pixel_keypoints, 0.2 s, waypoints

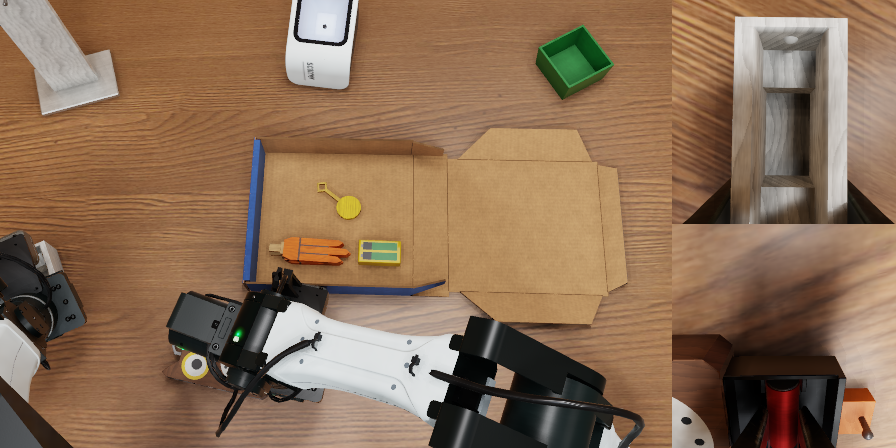R -55 179 878, 4 32 95, 97 20 -11, 13. L -355 95 911, -15 -10 98, 90 -42 10, 40. Camera 905, -4 -32 -95

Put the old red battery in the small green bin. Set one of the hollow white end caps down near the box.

R440695485439713487462721488 L183639482228591484190617484
